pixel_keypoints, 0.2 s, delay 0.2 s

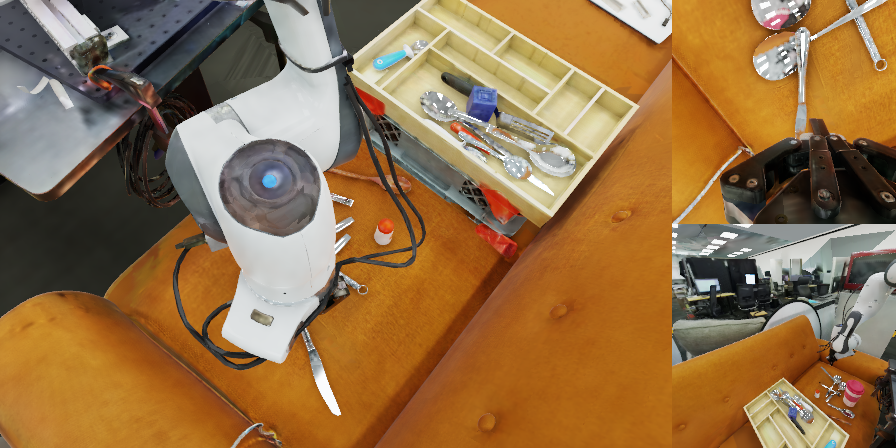R -46 130 594, 0 46 89, 94 -31 16, 0. Camera 730, -1 -46 -89

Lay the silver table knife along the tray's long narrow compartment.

R461610571452656556483638562
